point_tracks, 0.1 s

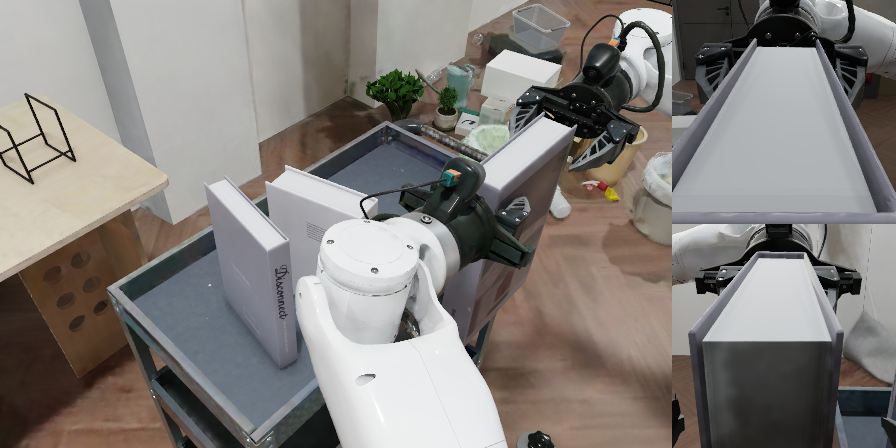R 252 -90 669, -68 61 -41, -72 -46 52, 78. L 184 -31 614, 67 -35 65, 73 46 -51, 41. Camera 678, 0 -74 -67
0: (590.7, 99.8, 0.718)
1: (580.4, 166.9, 0.644)
2: (507.0, 135.5, 0.694)
10: (441.7, 235.6, 0.536)
11: (524.9, 208.5, 0.599)
12: (477.1, 185.1, 0.630)

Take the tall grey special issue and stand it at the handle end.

0: (580.5, 111.8, 0.704)
1: (570.1, 181.9, 0.629)
2: (495.5, 149.0, 0.679)
10: (441.6, 235.7, 0.536)
11: (508.3, 200.4, 0.609)
12: (492.6, 192.7, 0.619)
